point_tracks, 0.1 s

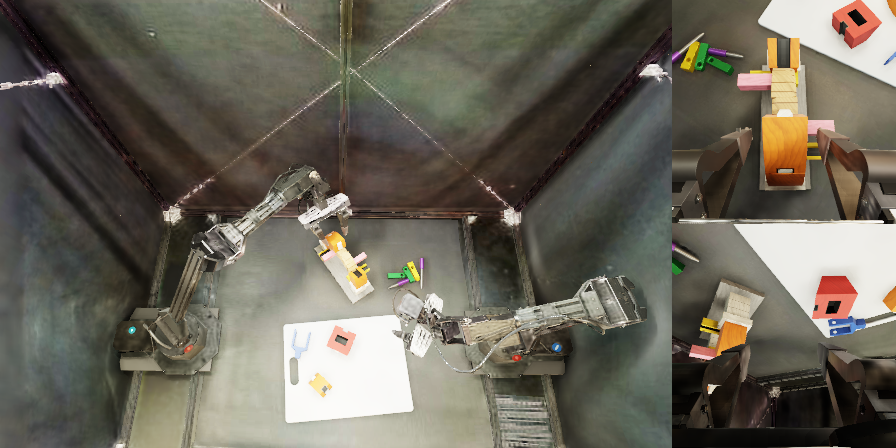R 167 256 1042, -56 10 82, -44 81 -40, 56. L -2 39 1180, 30 77 56, -83 50 -24, 56. Camera 1247, 0 -44 -90
0: (434.3, 326.5, 0.944)
1: (404.6, 308.5, 1.057)
2: (393.9, 334.5, 1.027)
10: (322.5, 204.7, 1.113)
11: (324.5, 243.5, 1.171)
12: (345.8, 230.6, 1.190)

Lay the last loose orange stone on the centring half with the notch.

0: (426.4, 338.3, 0.940)
1: (398.3, 318.1, 1.055)
2: (387.7, 345.5, 1.027)
10: (320.5, 199.4, 1.100)
11: (322.8, 238.9, 1.158)
12: (344.6, 225.6, 1.176)
